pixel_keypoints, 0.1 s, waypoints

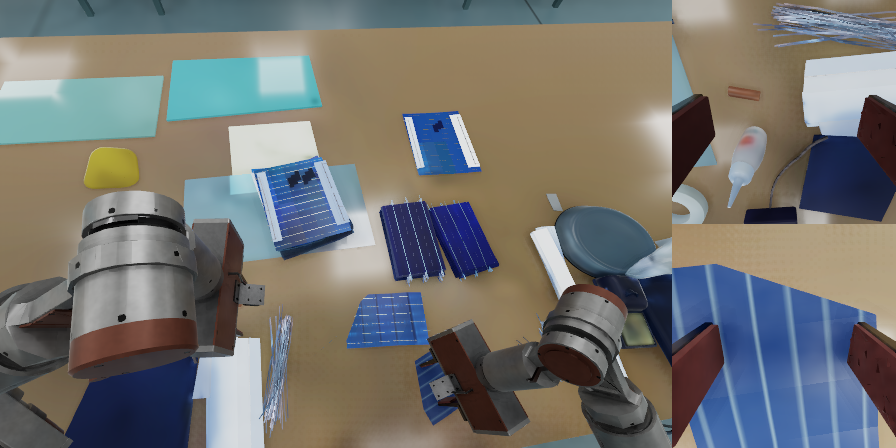R 190 298 599, -24 50 83, -38 -84 40, 62. L -155 130 494, -4 43 90, 4 90 -43, 71. Camera 676, 5 -44 -89

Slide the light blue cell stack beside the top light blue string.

R629729495598768499585702500 L378593502398667501404584499
